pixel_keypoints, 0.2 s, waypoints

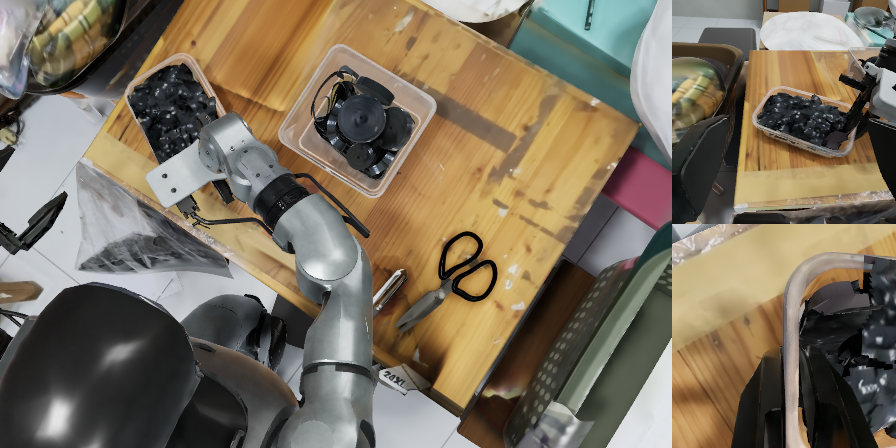R -178 -75 888, -34 11 93, -50 -86 -8, 8. L -353 -54 749, 64 -73 24, 77 62 -15, 82. Camera 905, -9 -7 -99

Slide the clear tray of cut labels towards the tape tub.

R385389495372427495365407495 L130545500
